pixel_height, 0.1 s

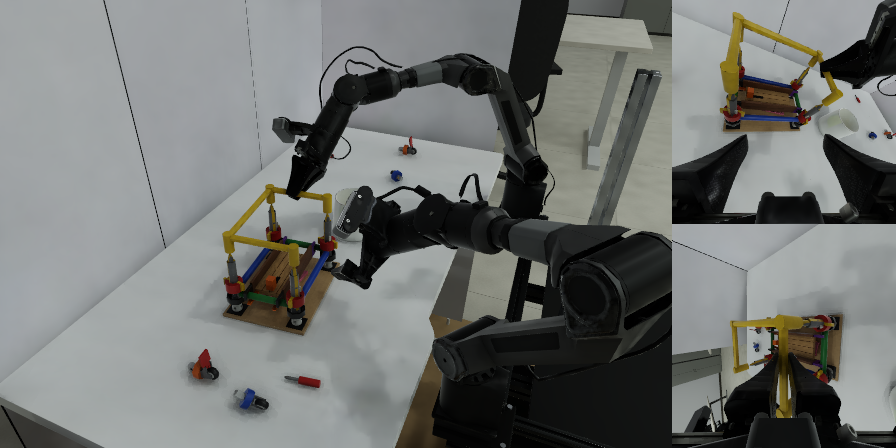R -78 475 842, -46 68 -57, 21 71 67, 11. L 27 500 696, -55 61 57, 39 -41 82, 98. Camera 643, 0 55 84, 100 0 0

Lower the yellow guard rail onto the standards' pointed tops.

R294191168500500500489 L352247143500500500502
